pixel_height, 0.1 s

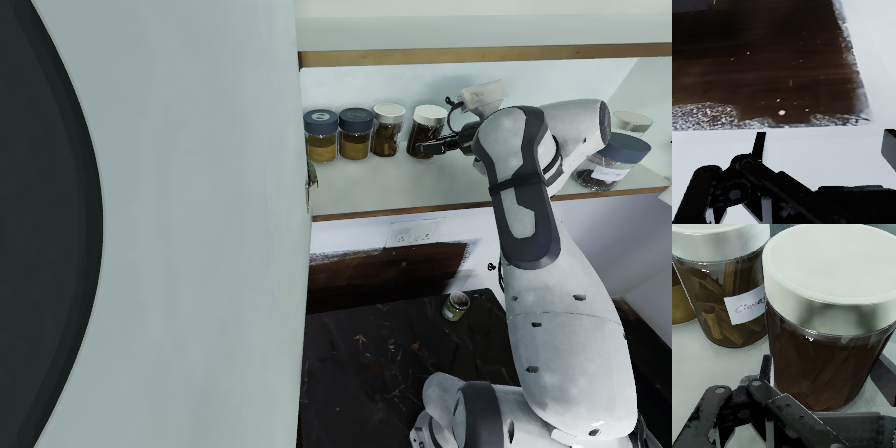R 245 351 635, -49 50 72, 83 0 56, 76. L -351 695 424, 0 88 48, -100 3 -6, 88. Camera 1091, 0 72 70, 100 0 0

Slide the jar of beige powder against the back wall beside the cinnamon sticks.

R422141740500500500479
